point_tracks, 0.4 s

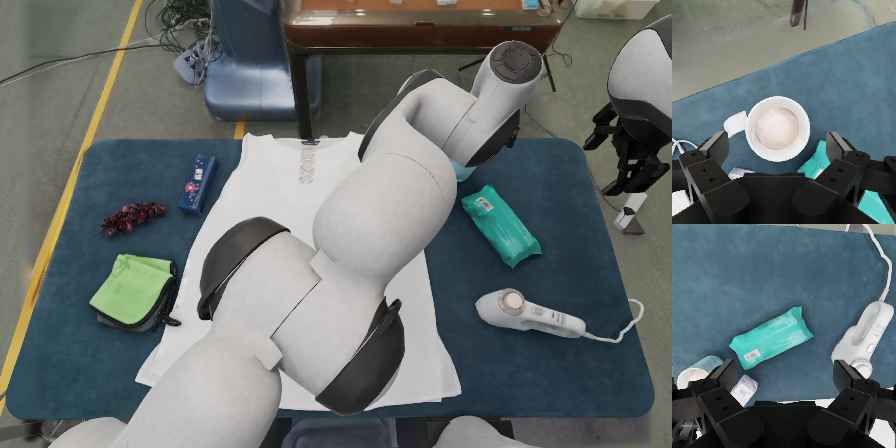R 447 -94 610, 2 43 90, 4 90 -43, 85. L 313 -190 810, 20 10 97, 92 33 -22, 85. Camera 837, -1 -39 -92
0: (654.3, 119.2, 0.502)
1: (588.9, 143.6, 0.632)
2: (610.9, 195.2, 0.587)
10: (485.4, 119.5, 0.693)
11: (498.4, 146.2, 0.798)
12: (451.6, 133.5, 0.822)

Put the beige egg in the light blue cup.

0: (654.4, 119.1, 0.501)
1: (588.9, 143.6, 0.632)
2: (611.0, 195.1, 0.587)
10: (480.1, 128.8, 0.688)
11: (488.1, 149.2, 0.801)
12: (440.1, 152.7, 0.810)
